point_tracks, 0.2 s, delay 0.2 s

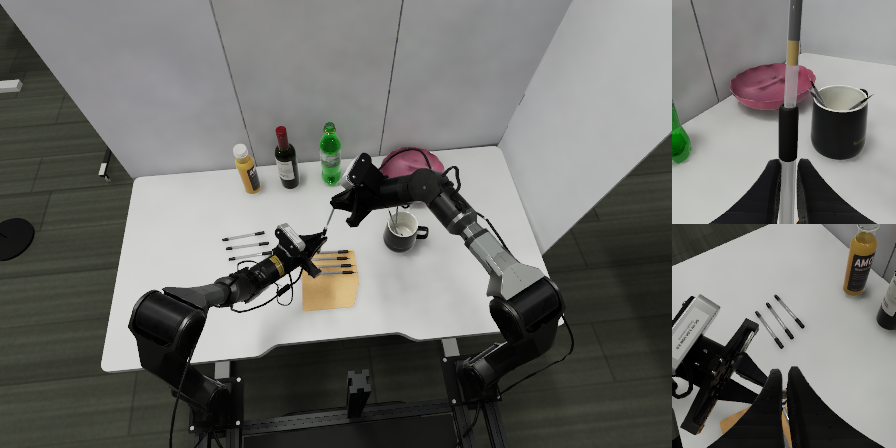R 3 -48 871, -77 10 63, 36 -74 57, 2. L -39 36 995, 72 -44 54, 65 70 -30, 8. Camera 1063, -2 -49 -87
0: (384.7, 193.2, 0.796)
1: (335.4, 205.4, 0.865)
2: (339.2, 198.0, 0.878)
10: (281.4, 262.9, 0.930)
11: (323.9, 242.9, 0.991)
12: (316.5, 234.7, 0.999)

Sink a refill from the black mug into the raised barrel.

0: (378.7, 204.6, 0.830)
1: (332.1, 215.5, 0.900)
2: (335.4, 209.1, 0.911)
10: (281.1, 263.5, 0.933)
11: (321.9, 242.5, 0.997)
12: (316.7, 236.6, 1.003)
